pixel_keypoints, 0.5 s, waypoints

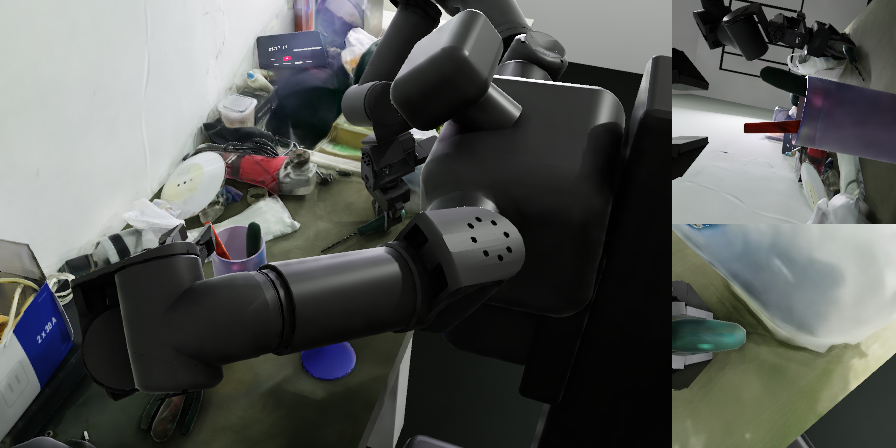R 104 -11 1510, 3 60 80, 52 67 -53, 28. L -217 16 1123, 26 -54 80, -95 -1 31, 40. Camera 996, 0 -76 -65

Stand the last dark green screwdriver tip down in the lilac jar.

R514362441527444416529451420 L324586500341516501378516499
